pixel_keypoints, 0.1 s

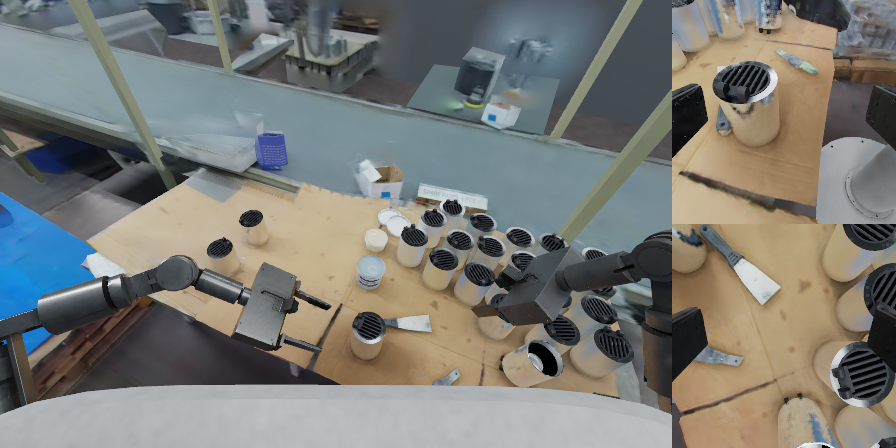R 345 162 713, -31 36 88, 71 -53 47, 94. L -36 230 718, 87 43 25, -18 73 -66, 94. Base. Head 0 48. Camera 875, 0 -67 -75

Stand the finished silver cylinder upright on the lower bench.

R700593500 L435623500478692497489617503 B509497503
